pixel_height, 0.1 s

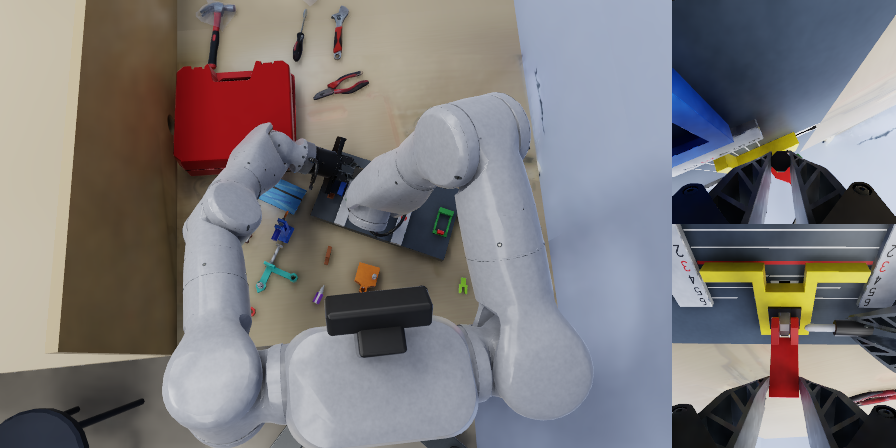R 128 967 434, 21 77 60, -94 -1 33, 19. L 73 1009 446, 86 51 -6, 30 -39 87, 11. Camera 1057, 0 95 30, 100 0 0

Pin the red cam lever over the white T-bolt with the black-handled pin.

R388173090500500500481 L364175048500500500489
